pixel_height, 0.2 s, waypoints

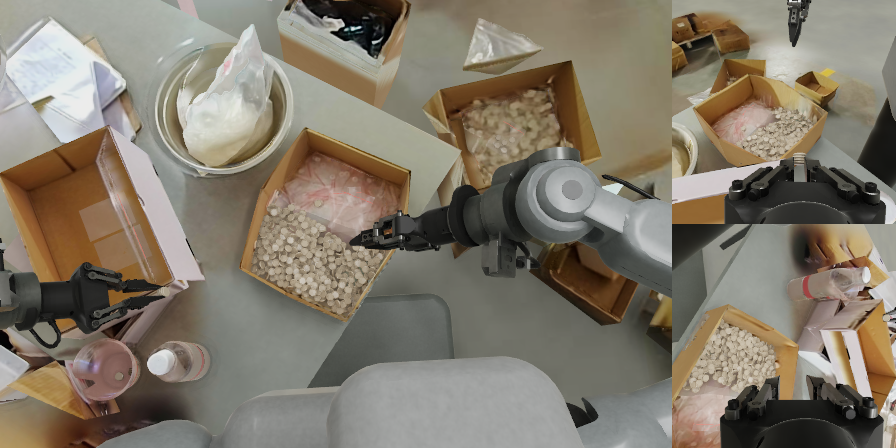R 40 954 170, -70 71 -4, -71 -70 2, 32. L -253 954 98, 76 64 14, 21 -4 -98, 13. Camera 1228, 0 98 20, 100 0 0

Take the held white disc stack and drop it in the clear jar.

R405235274502509496501 L132317274494487518487
